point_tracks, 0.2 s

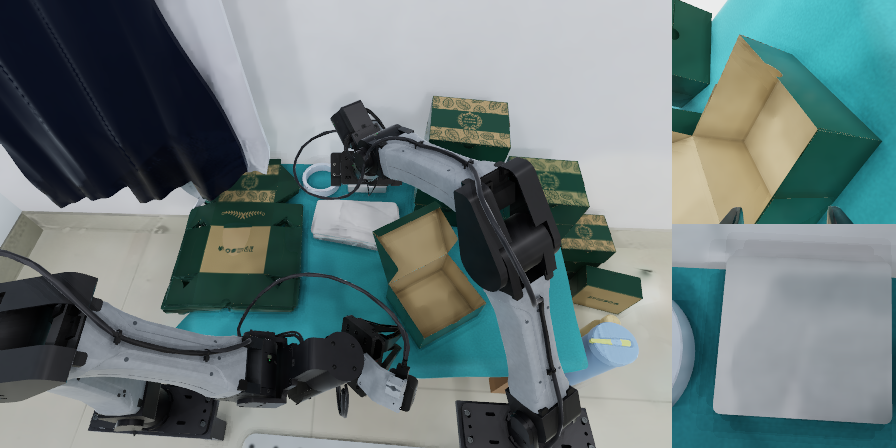R 62 -111 857, 1 -1 100, 100 -1 -1, 98. L 94 185 625, 79 -10 61, -11 95 30, 30. Camera 738, -4 -55 -84
0: (368.2, 165.5, 0.737)
1: (337.5, 173.3, 0.858)
2: (391.4, 172.9, 0.857)
10: (335.4, 363.6, 0.552)
11: (392.4, 353.3, 0.633)
12: (397.4, 326.4, 0.618)

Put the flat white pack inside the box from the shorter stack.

0: (368.7, 168.3, 0.760)
1: (340.8, 175.1, 0.883)
2: (393.6, 175.1, 0.876)
10: (335.4, 363.6, 0.552)
11: (392.3, 353.3, 0.633)
12: (397.4, 326.4, 0.618)
